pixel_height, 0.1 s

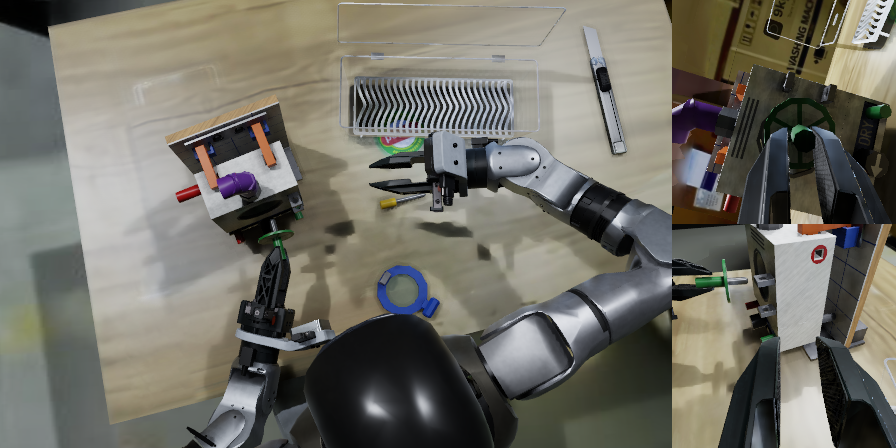R 53 793 195, -98 21 -1, -1 1 100, 18. L -67 818 98, 20 -6 98, 30 95 0, 11. Camera 931, 0 99 17, 100 0 0

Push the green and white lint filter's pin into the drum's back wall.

R378183131499500501501 L278254110503492504489
